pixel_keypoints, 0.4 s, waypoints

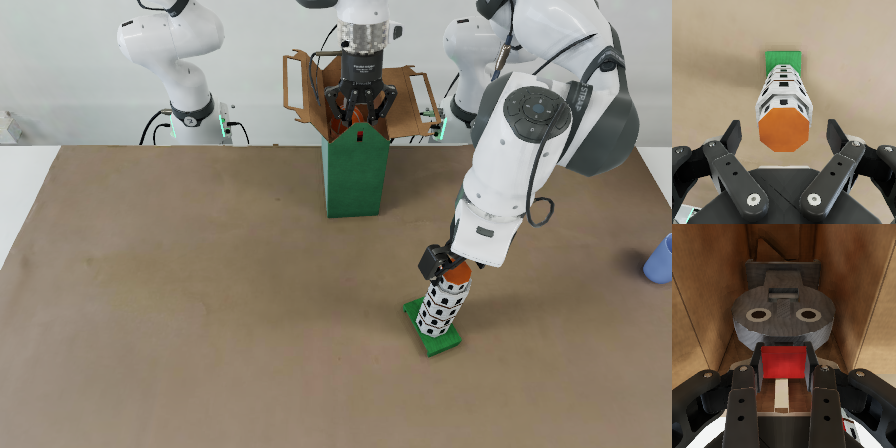R 47 -187 902, 0 76 65, 100 -4 5, 35. L 199 81 746, -3 58 82, -93 29 -24, 86. Camera 878, 2 -58 -81

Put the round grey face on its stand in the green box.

R519297526512381523522380521 L639512500590589499647556501
